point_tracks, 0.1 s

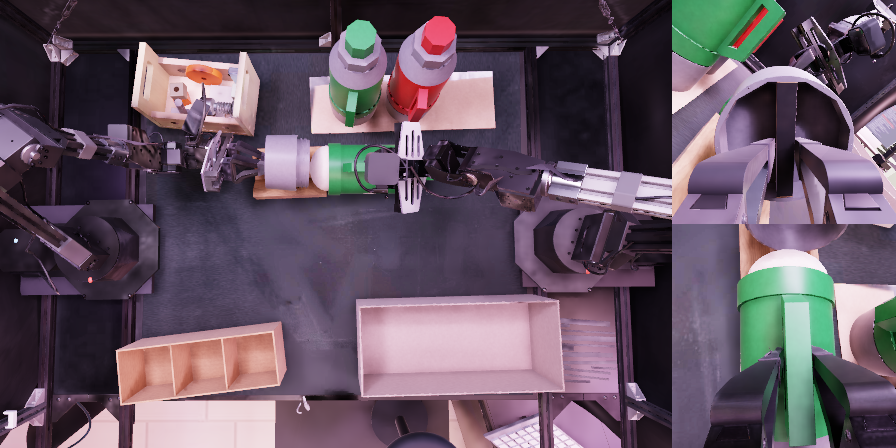R 62 -105 751, -64 -10 76, -3 -99 -15, 15. L -125 -112 757, 100 0 0, 0 66 -75, 13. Camera 857, 0 -7 -100
0: (421.1, 167.4, 0.660)
1: (369.4, 177.2, 0.754)
2: (369.2, 158.4, 0.748)
10: (205.8, 164.1, 0.757)
11: (268.4, 169.1, 0.745)
12: (270.7, 159.6, 0.769)

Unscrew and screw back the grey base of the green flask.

0: (420.5, 167.4, 0.656)
1: (368.0, 173.1, 0.748)
2: (367.9, 162.2, 0.745)
10: (208.6, 163.8, 0.757)
11: (271.5, 168.0, 0.748)
12: (273.0, 162.1, 0.763)
